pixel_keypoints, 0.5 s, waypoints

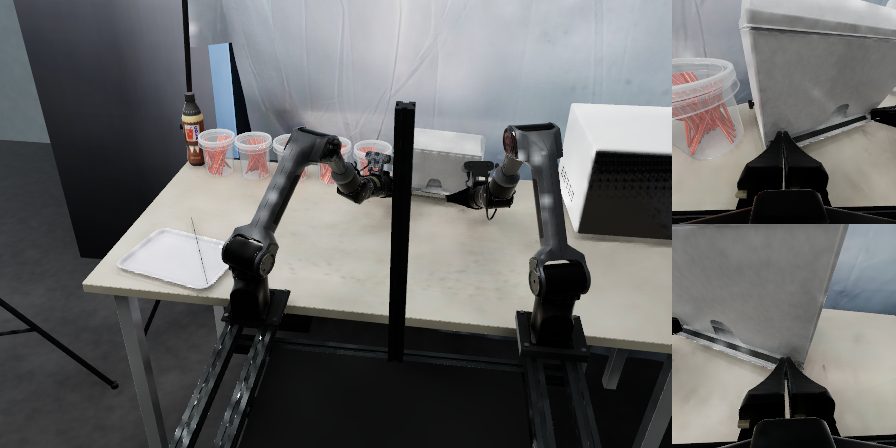R 364 -74 1660, -8 -4 100, 100 -4 7, 0. L 172 -113 1705, 58 -11 81, 80 30 -53, 0. Camera 836, 0 -86 -52

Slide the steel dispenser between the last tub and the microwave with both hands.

R649451514632452513639451513 L541441505566440506560437505
